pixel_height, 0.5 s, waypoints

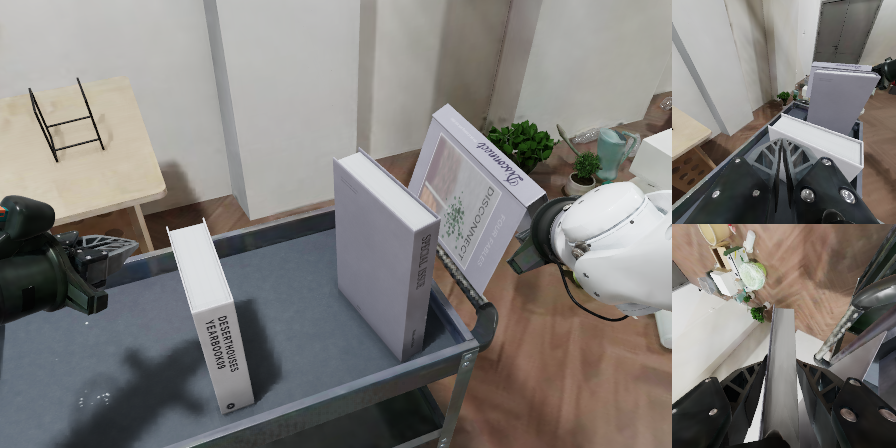R 279 491 531, 8 61 79, -79 52 -32, 29. L -233 423 421, 54 41 74, 81 0 -59, 0. Camera 676, 0 67 74, 100 0 0

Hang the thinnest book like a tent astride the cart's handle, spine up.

R523269104500501502471 L127250252500500500500
